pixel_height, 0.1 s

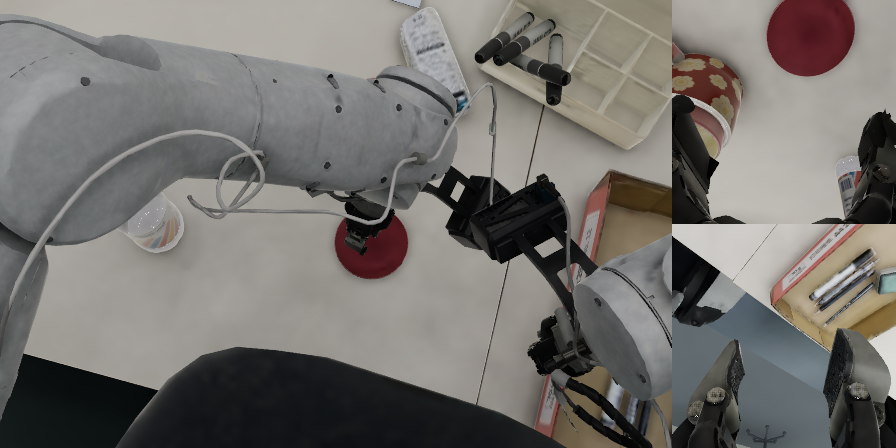R 202 722 45, 1 100 0, 88 0 48, 59. L 47 904 206, 0 100 1, -44 1 -90, 103. Camera 1018, 0 98 19, 100 0 0

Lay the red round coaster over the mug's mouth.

R572336295500500500501 L375223085499500500501
